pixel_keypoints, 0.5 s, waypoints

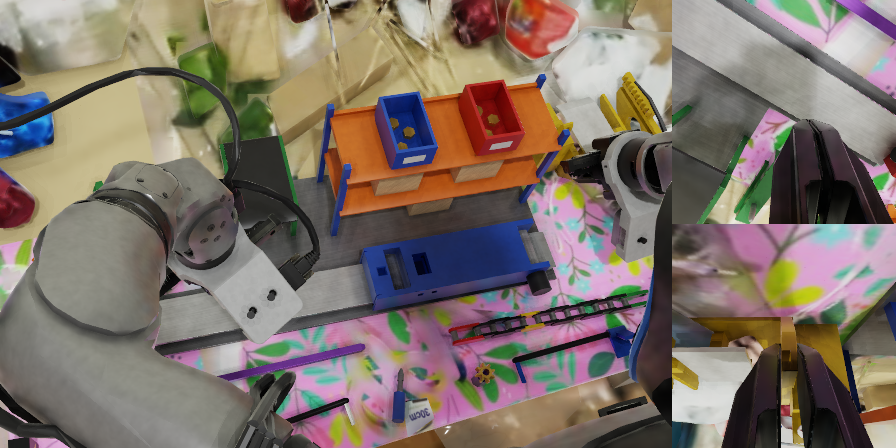R 256 -60 823, -26 -4 96, -93 28 -24, 7. L -101 57 694, 1 43 90, -73 62 -29, 0. Camera 715, 10 -45 -89

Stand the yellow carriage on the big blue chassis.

R823394473755399476739406478 L365511500379605500396584500
